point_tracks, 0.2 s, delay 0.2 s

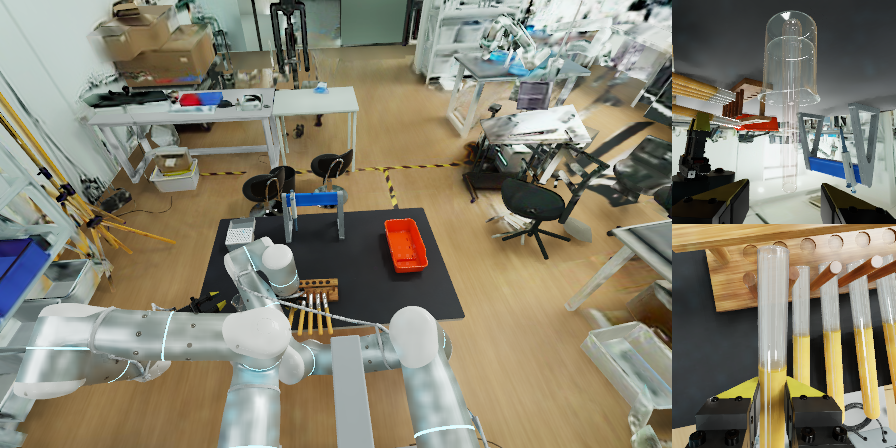R -179 345 1269, 2 65 76, 99 7 -9, 18. L -461 298 1222, 77 -37 53, -64 -55 54, 44. Camera 1243, -1 -69 -72
0: (288.7, 293.5, 1.178)
1: (288.2, 307.1, 1.270)
2: (297.2, 308.0, 1.267)
10: (189.5, 314.8, 1.158)
11: (216.7, 293.5, 1.239)
12: (223.7, 304.6, 1.204)

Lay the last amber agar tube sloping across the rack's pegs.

0: (288.2, 294.9, 1.185)
1: (290.1, 308.2, 1.278)
2: (294.7, 308.8, 1.276)
10: (189.5, 314.8, 1.158)
11: (216.7, 293.5, 1.239)
12: (223.8, 304.7, 1.204)
